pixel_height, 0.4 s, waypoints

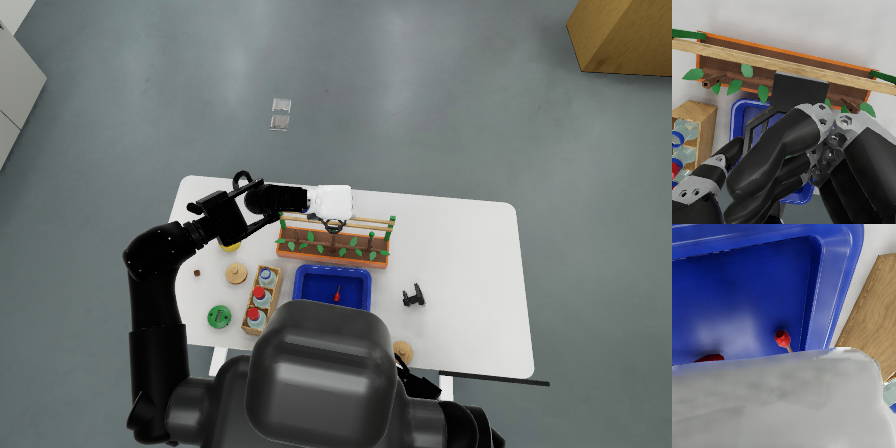R -42 1126 253, -30 77 57, -91 -41 7, 34, tips -37 130 190, -36 185 197, -41 131 146, -61 134 136, -82 139 129. L 9 921 473, 0 100 -4, 100 0 9, 64, tips 51 98 185, 53 194 195, 56 125 144, 76 130 135, 97 134 126. Camera 1180, 1 90 44, 100 -2 0

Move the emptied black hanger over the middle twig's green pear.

R314323054500500500505t500501500i500500500 L333220242501502501456
